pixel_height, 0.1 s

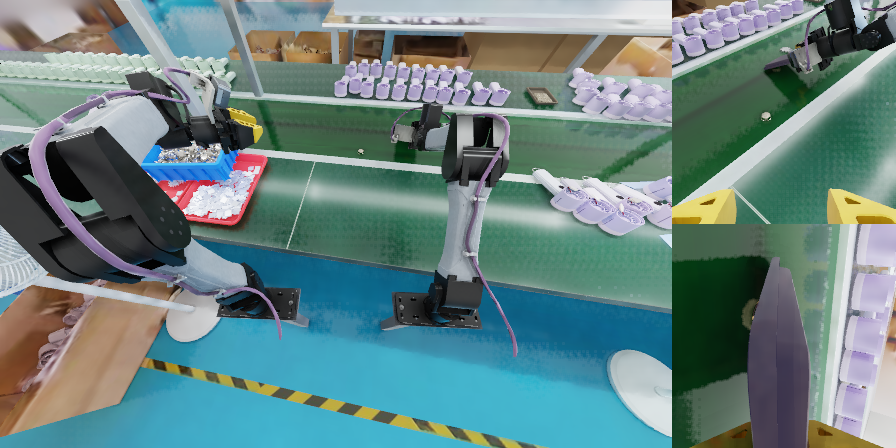R 305 516 728, 11 48 87, 6 -88 48, 13. L -206 285 446, 81 25 52, 54 2 -84, 33. Camera 573, -3 86 50, 100 3 0

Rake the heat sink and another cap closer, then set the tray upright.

R415141060489499502487 L254125288500500500501
